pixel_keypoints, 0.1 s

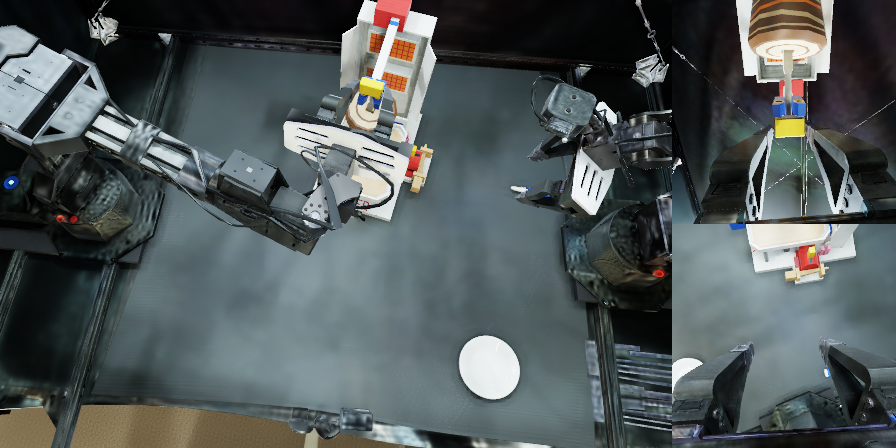R 279 -68 667, -49 10 87, 42 -84 34, 66. L 43 -170 590, 31 -77 56, -95 -30 12, 29. Camera 802, 1 -38 -93

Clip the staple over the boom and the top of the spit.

R775402500683469499700393501 L504396498525297496541303501
